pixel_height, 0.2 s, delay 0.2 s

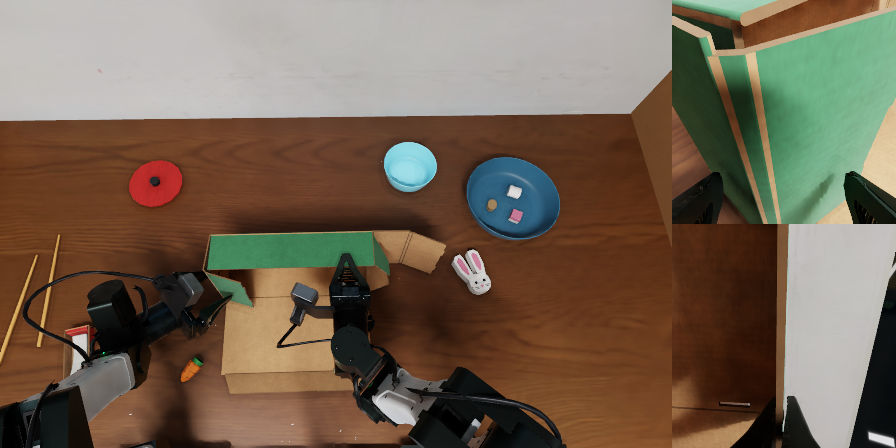R 28 738 259, -3 7 100, -1 -100 6, 3. L -217 810 229, 72 34 61, 65 0 -76, 60. Camera 896, 1 91 41, 100 -1 0

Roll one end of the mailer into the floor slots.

R348261158500500500497 L219292083498501500501
